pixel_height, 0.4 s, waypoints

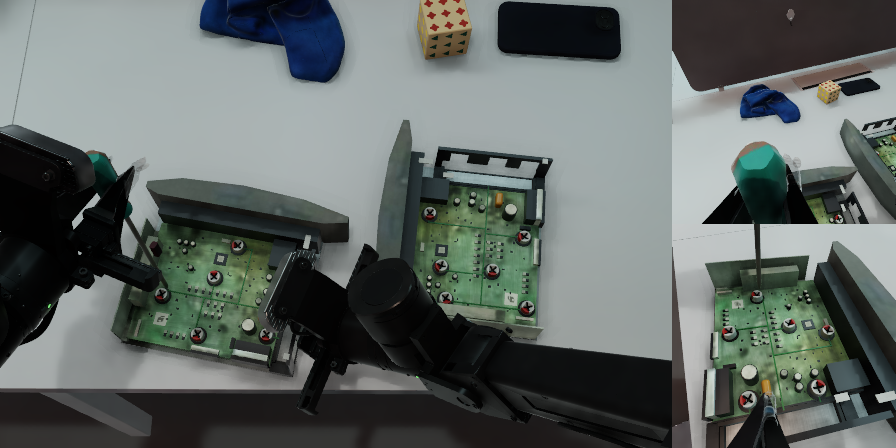R -72 784 218, -77 55 33, 39 -1 92, 0. L -196 570 275, 38 32 87, 92 -1 -40, 19. Camera 847, -2 93 38, 100 2 0

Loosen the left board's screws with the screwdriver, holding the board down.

R291320053498501496500 L153168281502540498481
